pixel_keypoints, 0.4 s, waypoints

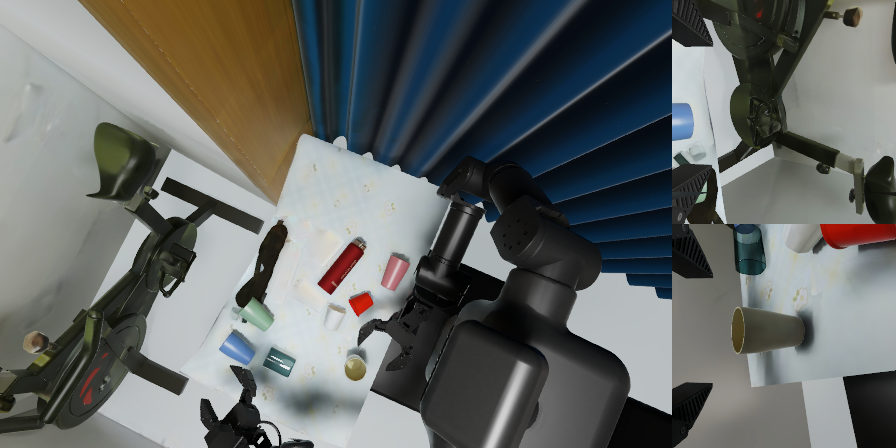R 101 386 1125, -55 70 46, 76 65 -8, 100. L -321 415 1045, -61 -47 64, 65 -75 7, 108. Camera 1315, 0 -12 -99

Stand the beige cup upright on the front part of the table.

done
